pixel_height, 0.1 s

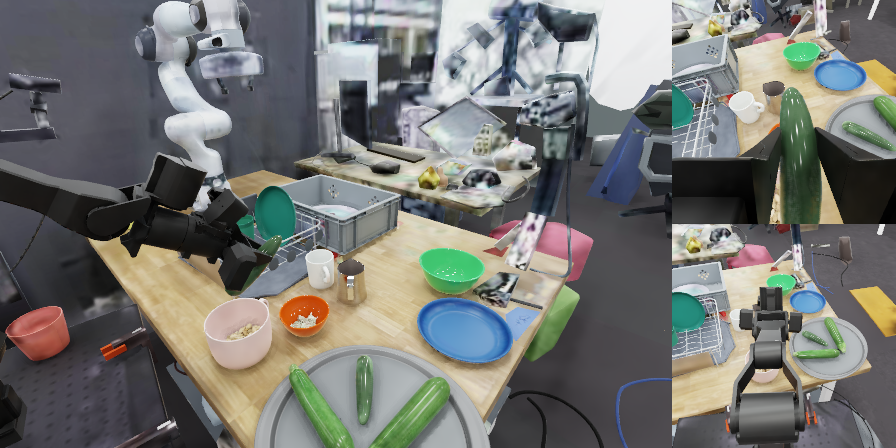R -145 296 508, 68 56 48, 51 11 -85, 25. Camera 529, -2 43 90, 100 4 0

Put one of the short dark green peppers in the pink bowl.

R263261211499497499493
